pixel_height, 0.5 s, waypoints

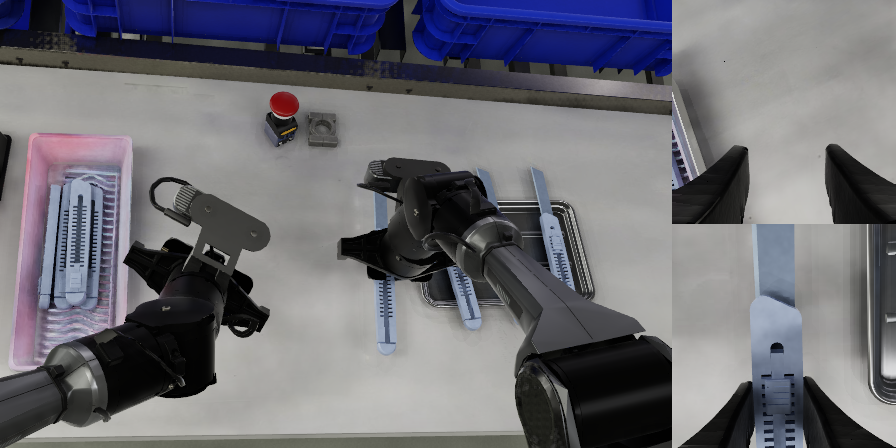R 205 813 361, -6 99 14, 100 5 3, 23. L -2 751 322, 7 77 63, 91 20 -35, 41. Camera 875, 16 88 45, 98 -18 0

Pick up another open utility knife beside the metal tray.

R375225110505541515477 L271256152504522504506
